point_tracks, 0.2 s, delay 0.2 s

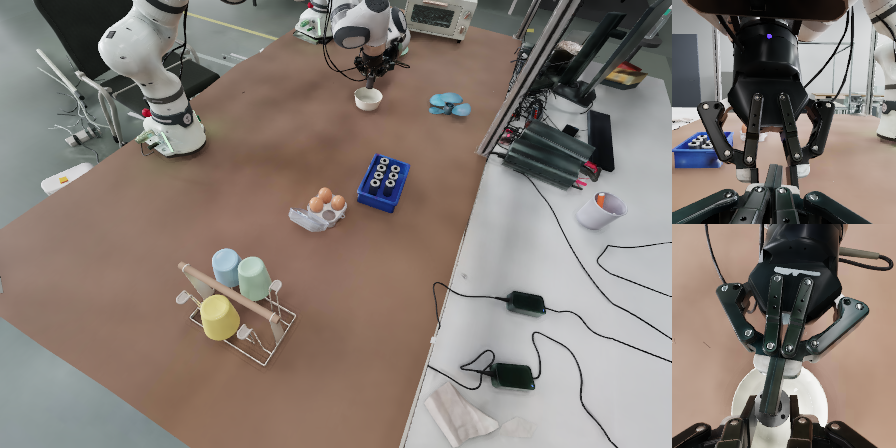R 141 -590 1211, 8 12 99, 96 27 -11, 30. L 147 -612 1200, -47 71 -53, -88 -42 22, 0. Camera 769, 6 -58 -82
0: (372.3, 57.3, 1.092)
1: (365.0, 75.9, 1.213)
2: (377.2, 78.6, 1.208)
10: (384.5, 57.9, 1.263)
11: (370.6, 69.7, 1.202)
12: (375.2, 71.2, 1.198)

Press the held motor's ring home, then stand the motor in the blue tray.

0: (372.6, 55.8, 1.088)
1: (369.1, 75.3, 1.208)
2: (374.0, 76.3, 1.206)
10: (383.0, 65.7, 1.292)
11: (369.1, 78.5, 1.235)
12: (373.6, 80.1, 1.230)
